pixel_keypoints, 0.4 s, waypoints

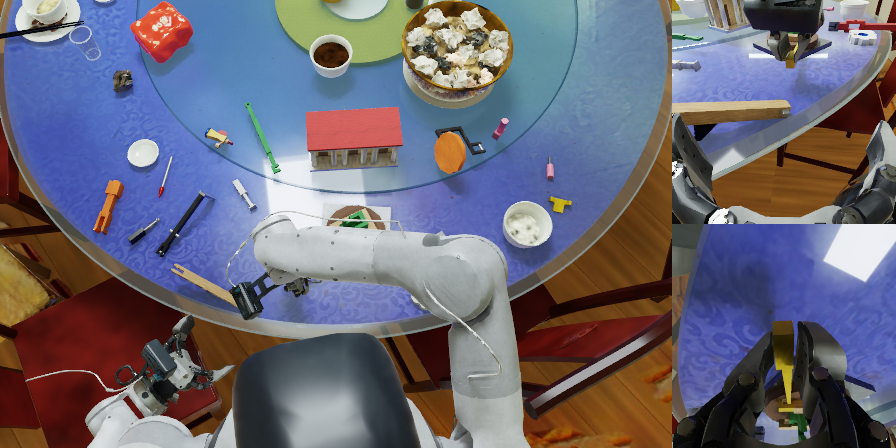R -92 122 1125, -2 33 94, -48 -83 28, 15. L -238 226 1053, 73 -65 21, 69 68 -27, 126. Camera 1139, -1 -36 -93

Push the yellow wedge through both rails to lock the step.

R458562502464590504460577500 L334734500404710500359630500
